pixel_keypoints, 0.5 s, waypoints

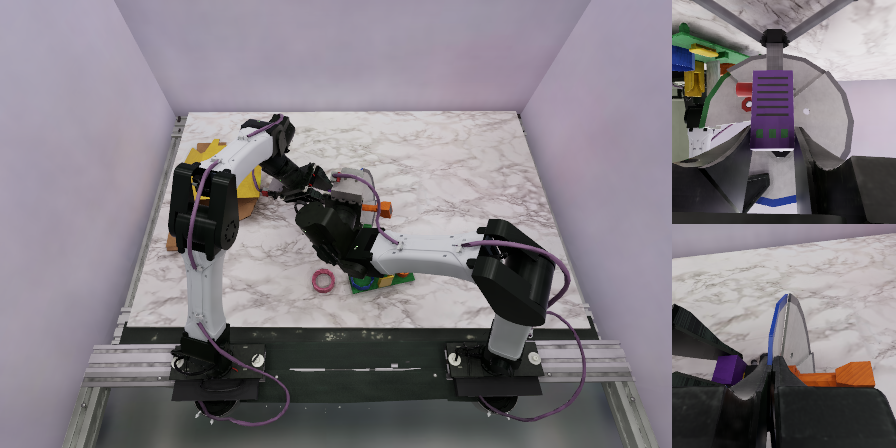R 33 -69 796, 22 -78 58, 98 19 -12, 3. L -17 -67 870, 63 51 58, 28 -85 45, 32. Camera 848, 0 -48 -88

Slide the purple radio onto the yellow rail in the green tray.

R504521520511460521518461522 L456407477491447472489457488
